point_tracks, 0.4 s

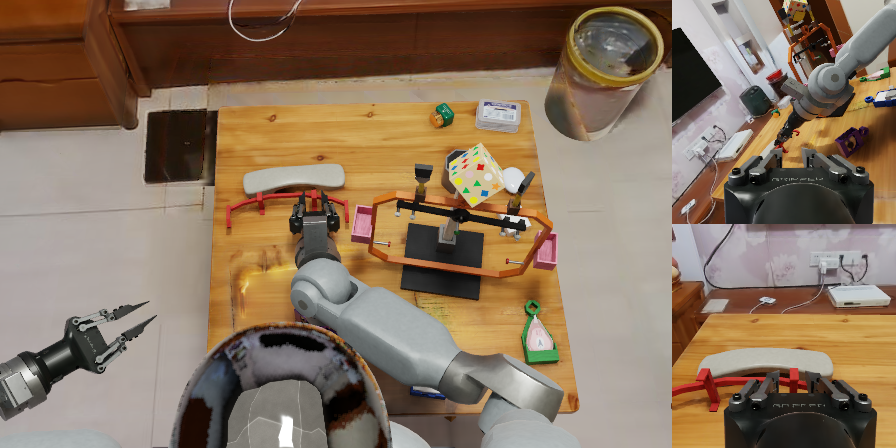R -45 -59 1428, -6 -56 82, 100 -4 4, 31. L -292 135 1129, 73 -42 54, 44 89 9, 23. Camera 1318, 0 -44 -90
0: (314.9, 228.8, 1.329)
1: (300.0, 194.5, 1.427)
2: (325.9, 193.4, 1.429)
10: (75.2, 351.2, 1.065)
11: (153.6, 323.9, 1.131)
12: (140.5, 299.1, 1.127)

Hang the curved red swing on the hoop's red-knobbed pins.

0: (315.6, 228.8, 1.331)
1: (301.5, 194.5, 1.429)
2: (326.0, 193.4, 1.431)
10: (75.2, 351.3, 1.065)
11: (153.7, 324.1, 1.131)
12: (140.4, 298.9, 1.127)
